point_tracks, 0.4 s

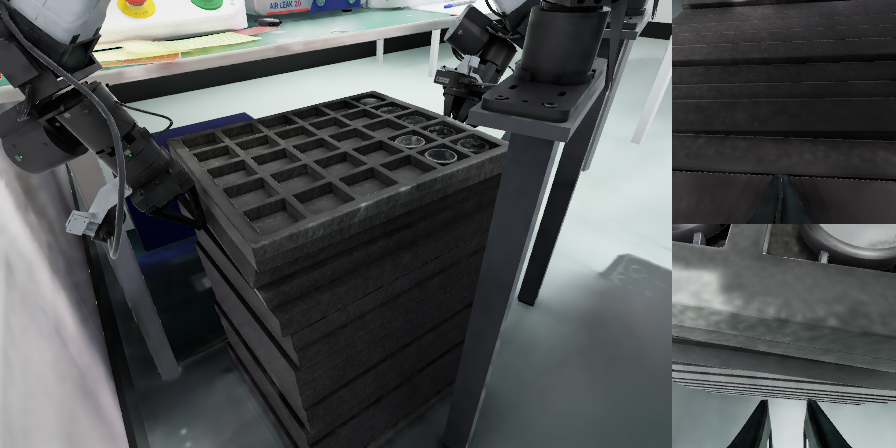R 212 -165 756, -51 86 2, -67 -41 62, 18. L -186 -4 537, 41 65 64, -54 -40 74, 0. Camera 127, -3 -83 -56
0: (482.3, 79.9, 0.754)
1: (458.0, 138.4, 0.744)
2: (440.8, 132.8, 0.768)
10: (129.2, 151.6, 0.460)
11: (193.6, 217.7, 0.544)
12: (197.8, 223.7, 0.529)

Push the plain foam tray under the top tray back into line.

0: (482.6, 80.8, 0.756)
1: (454.5, 136.7, 0.747)
2: (444.4, 133.5, 0.760)
10: (130.1, 151.3, 0.461)
11: (195.7, 215.5, 0.547)
12: (200.1, 221.4, 0.532)
